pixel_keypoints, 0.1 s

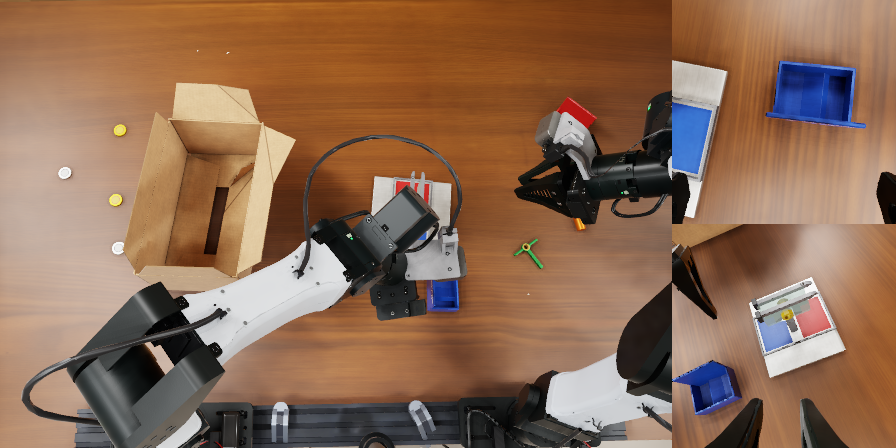R 261 -51 774, -72 6 69, 40 -77 49, 20. L 111 71 833, 46 18 87, 10 96 -26, 92. Camera 908, 0 -30 -95

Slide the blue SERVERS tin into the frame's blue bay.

R798449491696465485701430474 L556565524591648511588534519
